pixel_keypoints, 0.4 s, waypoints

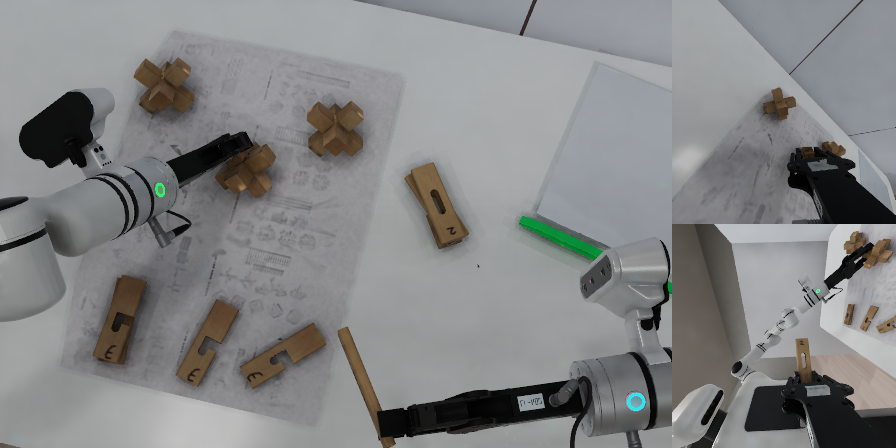R 43 148 648, -99 13 -4, 1 29 96, 27. L -118 -81 965, 41 -30 86, 78 -38 -50, 31. Camera 949, 0 -29 -96

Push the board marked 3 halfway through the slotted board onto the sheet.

R717763500559796520557799481 L316448472400394475362424477
